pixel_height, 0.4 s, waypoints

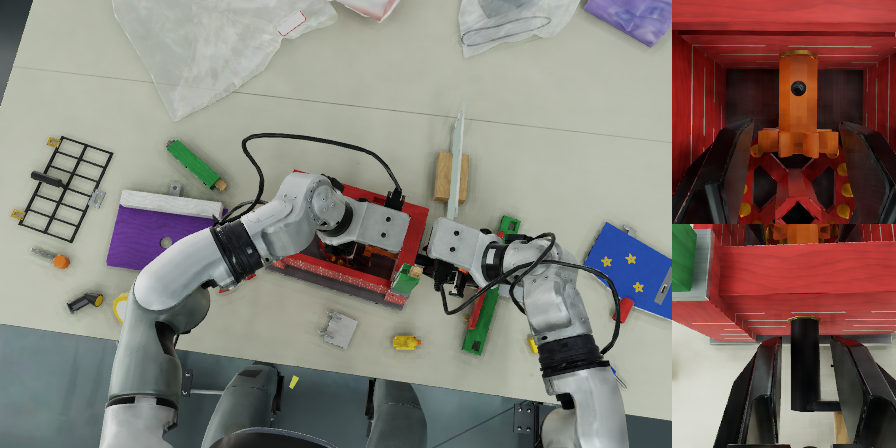R 124 785 146, -66 73 18, 28 2 96, 25. L 48 791 168, 47 87 -14, -29 1 -96, 45. Camera 837, 0 97 24, 100 0 0

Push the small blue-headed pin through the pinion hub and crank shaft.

R495285086491517484499 L358233125501497495499
